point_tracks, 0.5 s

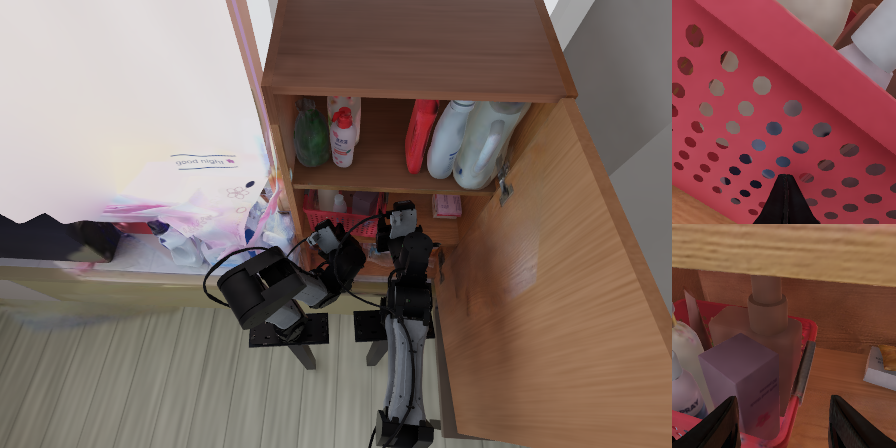R 131 -27 871, -15 -76 64, 99 -16 5, 45. L 11 10 998, 0 -74 67, 81 -39 -44, 0. Camera 972, -1 -46 -89
0: (403.5, 252.7, 0.795)
1: (376.9, 215.0, 0.870)
2: (403.0, 210.7, 0.873)
10: (340.1, 262.8, 0.917)
11: (342.8, 226.3, 0.994)
12: (336.9, 229.1, 1.002)

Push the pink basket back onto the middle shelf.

0: (403.5, 252.7, 0.795)
1: (376.9, 214.9, 0.870)
2: (403.0, 210.7, 0.873)
10: (344.6, 269.5, 0.914)
11: (352.1, 232.9, 0.989)
12: (345.9, 234.9, 0.999)
